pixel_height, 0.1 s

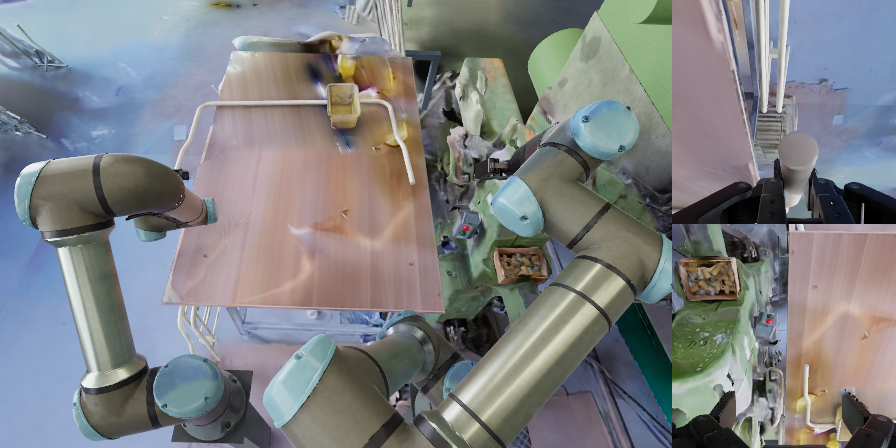R 353 623 533, 1 88 48, -100 -1 2, 88. L -509 1032 889, 0 67 74, -100 0 -1, 18. Camera 1084, 2 83 56, 100 -2 0

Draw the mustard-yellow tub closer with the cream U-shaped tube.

L176176053500500500482
